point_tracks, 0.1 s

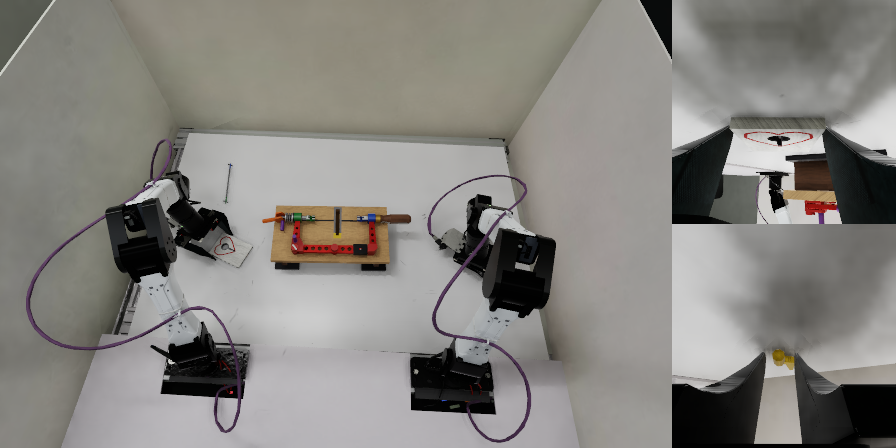R 427 139 1026, 24 59 77, 58 -72 38, 27. L -343 60 1070, 24 56 80, 44 -79 42, 85. Camera 984, 0 -47 -88
0: (490.6, 250.4, 0.934)
1: (483.3, 279.6, 1.018)
2: (490.3, 266.9, 1.035)
10: (197.7, 221.6, 0.975)
11: (229.8, 230.2, 1.092)
12: (209.3, 259.2, 1.048)

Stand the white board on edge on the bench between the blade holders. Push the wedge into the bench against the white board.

0: (490.6, 250.4, 0.934)
1: (483.8, 278.6, 1.019)
2: (489.8, 267.9, 1.034)
10: (197.7, 221.6, 0.975)
11: (229.8, 230.2, 1.092)
12: (209.2, 259.2, 1.048)
